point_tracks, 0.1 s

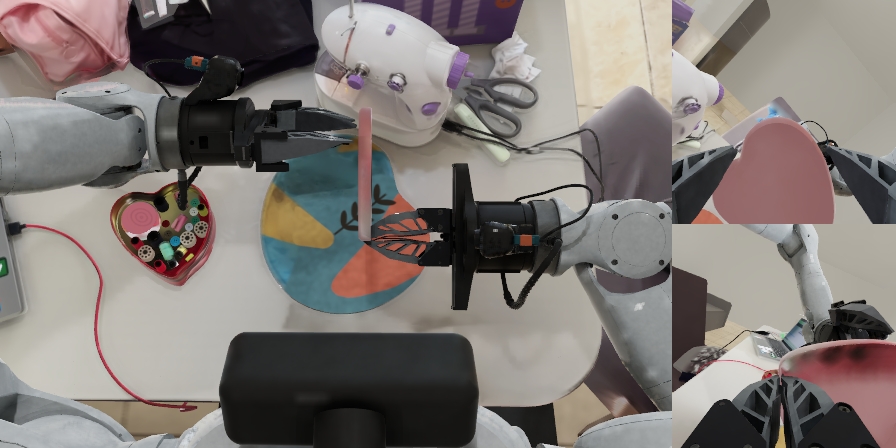R 41 14 782, -100 0 4, 0 -100 -1, 2. L 5 -93 776, 100 0 -6, -6 37 -93, 78. Camera 886, -5 -38 -92
0: (491.3, 237.3, 0.777)
1: (375.2, 247.6, 0.782)
2: (375.2, 226.8, 0.782)
10: (226.2, 134.4, 0.784)
11: (338.1, 147.0, 0.731)
12: (343.3, 122.1, 0.822)

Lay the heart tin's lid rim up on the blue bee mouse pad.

0: (491.0, 237.3, 0.778)
1: (375.0, 246.8, 0.782)
2: (375.0, 227.6, 0.782)
10: (198.1, 133.7, 0.780)
11: (313.1, 151.8, 0.739)
12: (313.8, 126.1, 0.831)
